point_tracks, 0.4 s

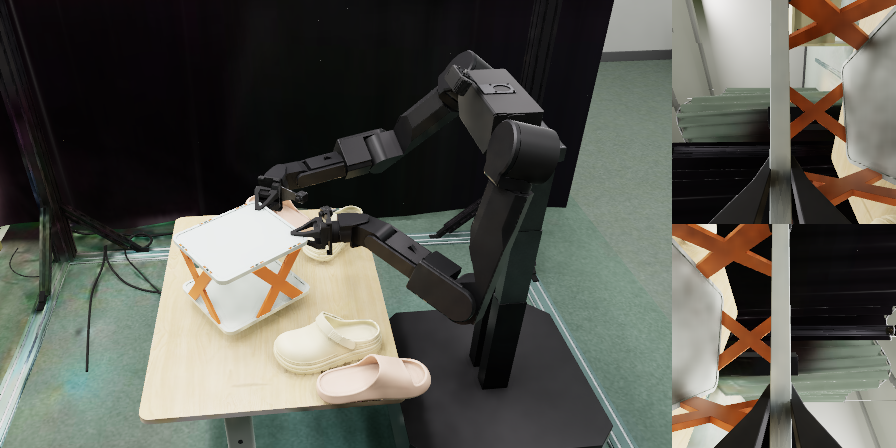R -205 -38 1666, -27 55 -79, -1 -82 -57, 11. L -102 28 1570, -99 9 -10, 1 82 57, 11. Camera 1122, 0 -83 -56
0: (274.8, 187.1, 1.761)
1: (259.8, 214.8, 1.675)
2: (258.9, 205.0, 1.657)
10: (342.5, 231.1, 1.582)
11: (295.6, 240.3, 1.579)
12: (295.0, 230.2, 1.561)

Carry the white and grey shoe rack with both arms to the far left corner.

0: (278.1, 193.2, 1.668)
1: (254.2, 218.8, 1.584)
2: (253.6, 212.1, 1.573)
10: (331.0, 249.1, 1.462)
11: (280.3, 251.2, 1.472)
12: (279.8, 244.4, 1.461)
